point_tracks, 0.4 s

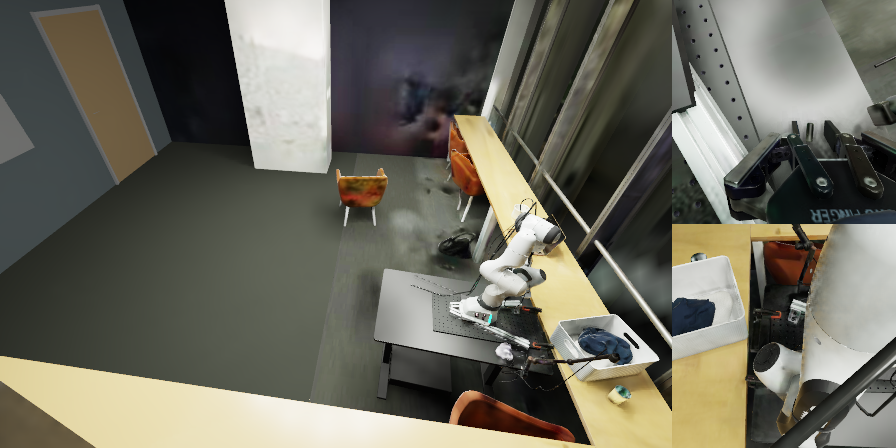R 1112 485 2149, -38 53 76, 55 -52 65, 38. Camera 1734, 0 -78 -63
0: (513.1, 288.4, 2.058)
1: (498.0, 297.9, 2.130)
2: (499.8, 292.2, 2.167)

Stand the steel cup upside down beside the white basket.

0: (513.2, 288.3, 2.057)
1: (498.7, 295.9, 2.141)
2: (499.3, 293.9, 2.154)
